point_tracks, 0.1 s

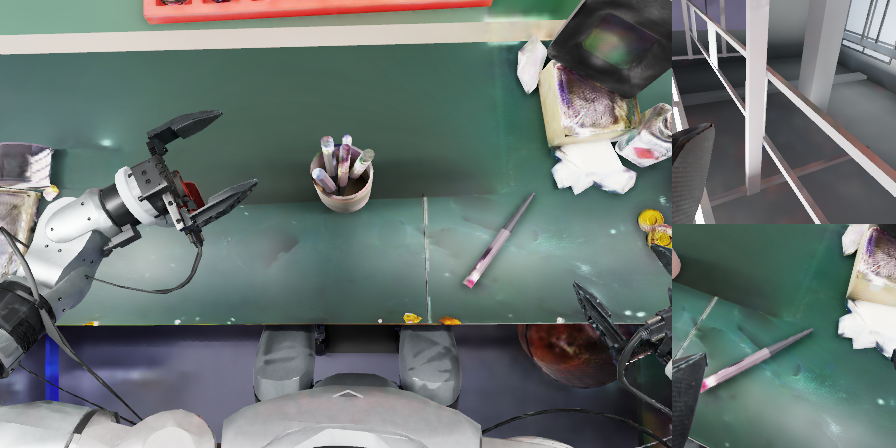R 287 48 496, -31 -67 68, 91 -41 1, 82. L -110 -76 504, 88 -47 3, -47 -86 22, 82. Camera 701, -4 -11 -99
0: (719.3, 374.7, 0.414)
1: (574.1, 291.7, 0.495)
2: (665.4, 250.5, 0.497)
10: (125.3, 205.1, 0.501)
11: (209.2, 110.3, 0.515)
12: (250.6, 191.6, 0.493)

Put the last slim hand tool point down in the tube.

0: (719.4, 374.8, 0.414)
1: (574.1, 291.8, 0.495)
2: (665.5, 250.5, 0.497)
10: (113.2, 205.0, 0.501)
11: (195.3, 107.9, 0.511)
12: (237.6, 190.5, 0.491)
